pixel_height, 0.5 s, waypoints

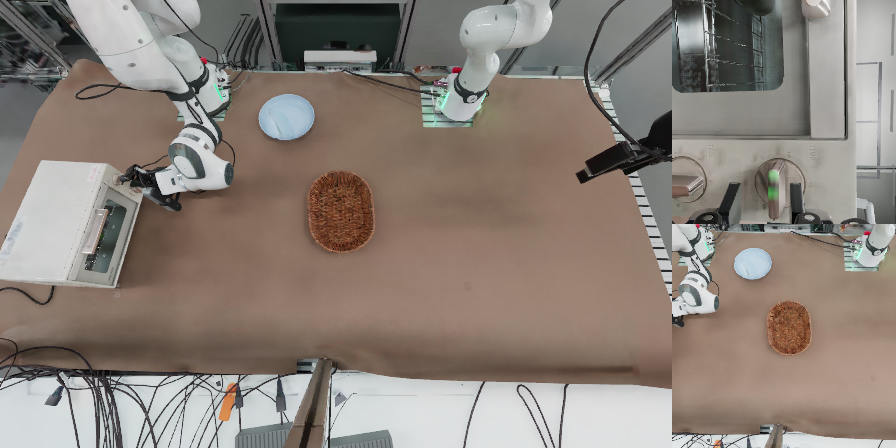R -666 771 406, -99 15 2, -15 -99 6, 32. Camera 923, 0 95 32, 100 0 0

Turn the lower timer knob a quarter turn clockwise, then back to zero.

R133180155588488498500
